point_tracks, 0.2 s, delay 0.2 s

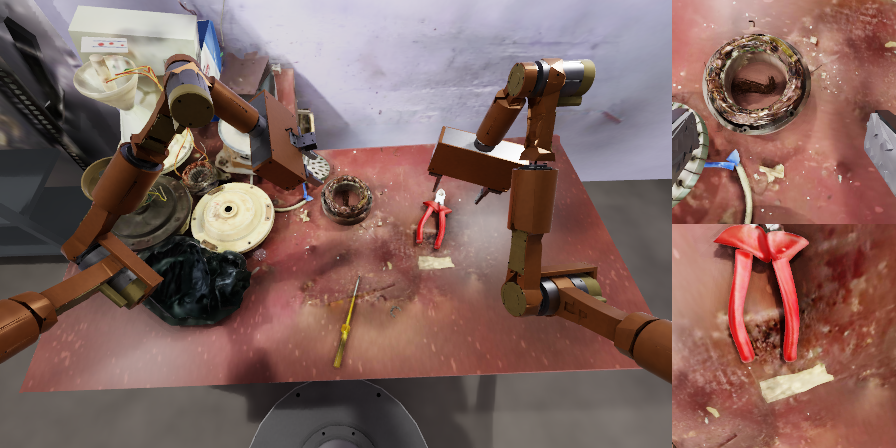R 264 -70 700, 1 47 88, 94 30 -17, 84. L -45 -112 640, 55 30 78, 18 87 -46, 59. Base. Head 0 62. Camera 722, 0 -48 -88
0: (477.8, 155.9, 0.594)
1: (433.3, 185.5, 0.709)
2: (481.0, 199.0, 0.691)
10: (271.4, 137.5, 0.546)
11: (316.7, 184.2, 0.622)
12: (310.8, 153.0, 0.658)
base: (0.000, 0.000, 0.000)
head: (0.000, 1.081)

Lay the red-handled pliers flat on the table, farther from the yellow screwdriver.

0: (475.5, 158.2, 0.603)
1: (432.1, 186.9, 0.718)
2: (479.1, 200.4, 0.700)
10: (271.3, 137.5, 0.546)
11: (316.7, 184.0, 0.622)
12: (310.7, 152.9, 0.658)
